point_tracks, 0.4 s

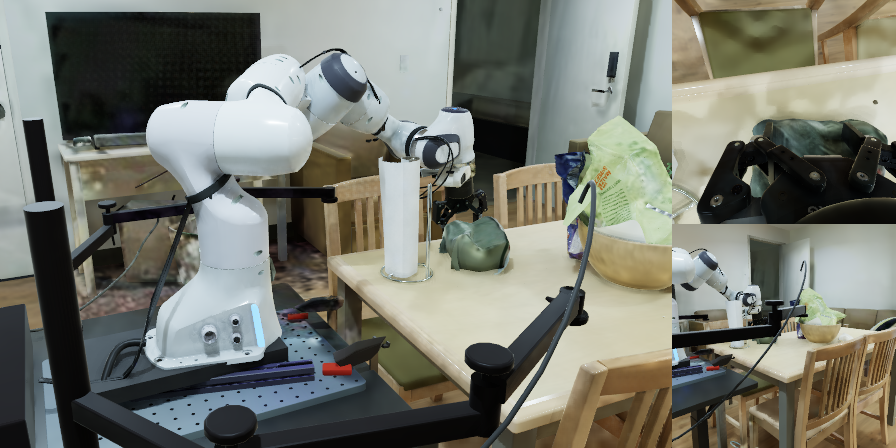R 340 19 1640, 14 87 47, 95 -25 18, 88. Camera 571, 0 -95 -31
0: (458.7, 191.3, 1.584)
1: (442.7, 236.0, 1.630)
2: (478.7, 225.9, 1.650)

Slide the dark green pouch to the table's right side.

0: (475.5, 197.5, 1.532)
1: (455.3, 244.1, 1.564)
2: (492.7, 237.5, 1.589)
